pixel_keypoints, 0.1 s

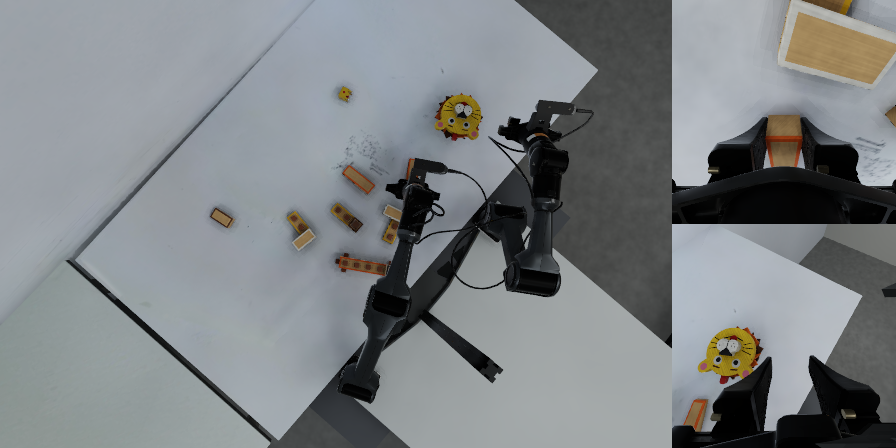R 467 -256 1181, 6 -53 84, 99 10 0, 47. L 210 -102 1329, 5 -20 98, -98 -18 2, 31. Camera 1340, 0 -4 -100

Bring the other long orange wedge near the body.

R698374500669345500698350500 L578455498570444497576447498
